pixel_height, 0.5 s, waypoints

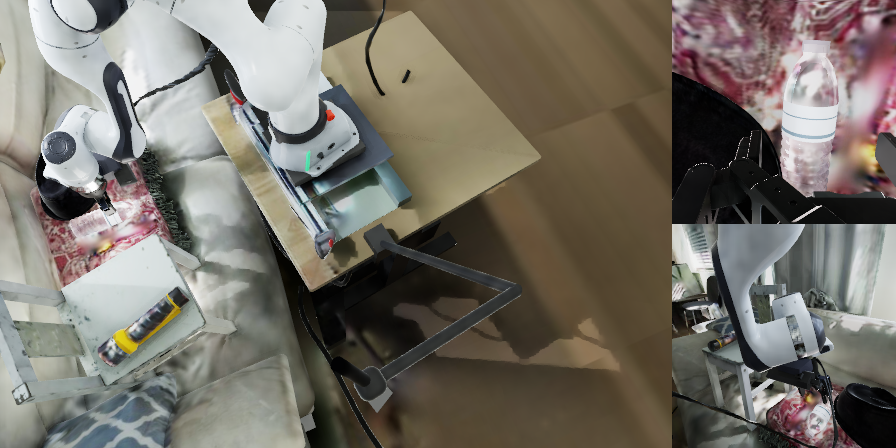R -650 1180 583, -16 98 14, 49 20 -85, 80. Camera 1358, 0 92 39, 100 0 0

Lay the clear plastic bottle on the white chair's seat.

R107203160495501502499
